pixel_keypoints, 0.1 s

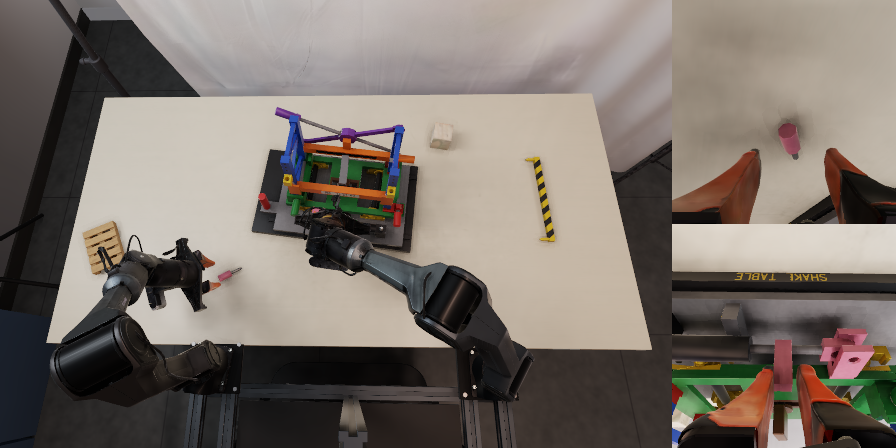R 0 -9 949, 10 -17 98, -99 -14 7, 18. L -292 120 948, 36 14 92, -34 -90 27, 43. Camera 980, -3 -33 -94

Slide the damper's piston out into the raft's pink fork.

R490508503503496504490493503 L339574500372556501379597499
